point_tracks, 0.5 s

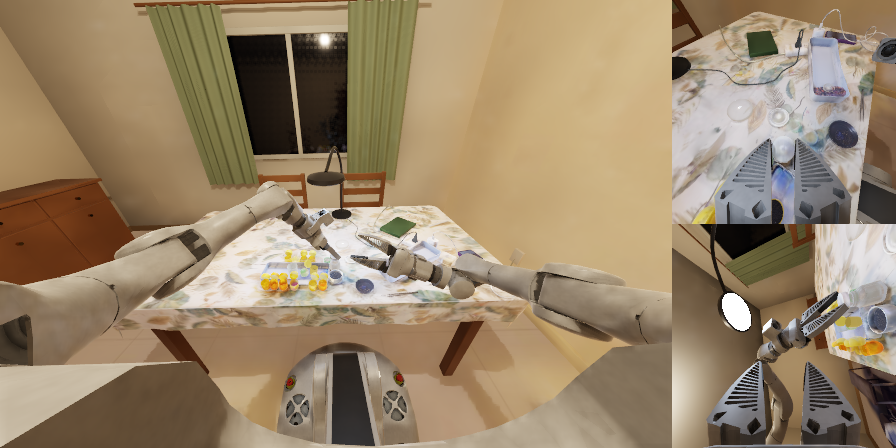R 75 78 637, -94 -33 10, -28 90 34, 76. L -4 128 806, 50 58 64, 50 41 -76, 41. Base. Camera 594, -2 -87 -49
0: (392.4, 259.1, 0.625)
1: (362.7, 234.4, 0.621)
2: (353.7, 258.8, 0.653)
10: (319.4, 239.0, 0.729)
11: (338.7, 257.7, 0.783)
12: (331.6, 250.2, 0.829)
base: (0.000, 0.000, 0.000)

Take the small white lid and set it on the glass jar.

0: (392.3, 259.1, 0.625)
1: (362.7, 234.2, 0.620)
2: (353.5, 259.0, 0.653)
10: (319.3, 239.6, 0.731)
11: (338.1, 257.9, 0.788)
12: (331.6, 251.0, 0.830)
